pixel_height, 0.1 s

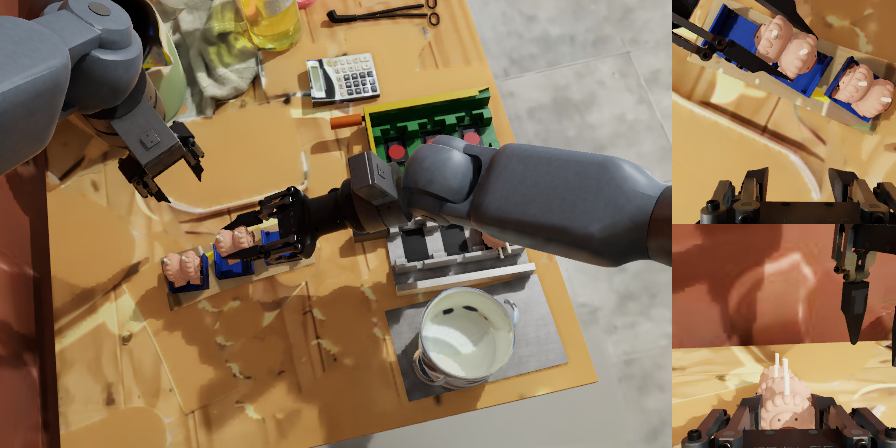R -197 783 272, -94 33 -13, -14 0 99, 36. L -258 759 343, -1 100 0, -78 0 -62, 47. Camera 868, -7 93 35, 100 7 0

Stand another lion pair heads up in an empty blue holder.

R225245079500500503464 L183188108500500500501
